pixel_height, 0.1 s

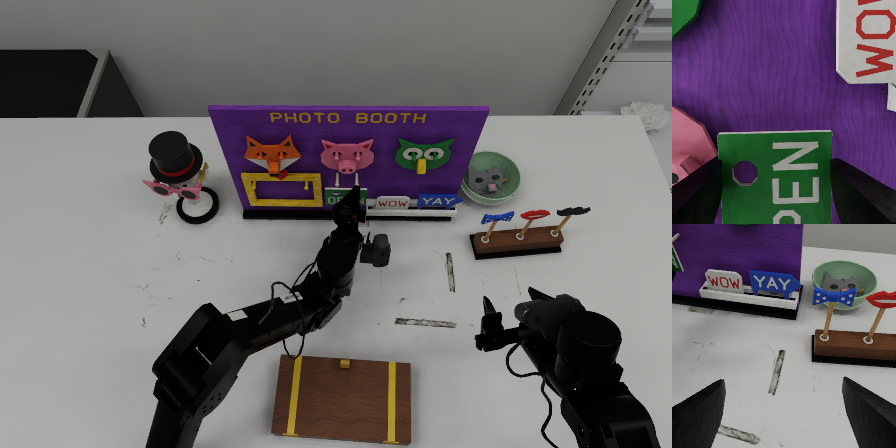R 265 705 262, -15 50 85, 98 0 18, 72. L 26 766 485, 23 -1 97, 0 100 1, 57. Camera 908, -1 87 49, 100 1 0

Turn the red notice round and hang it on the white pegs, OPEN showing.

R510298206501499500501 L355201138499500500459
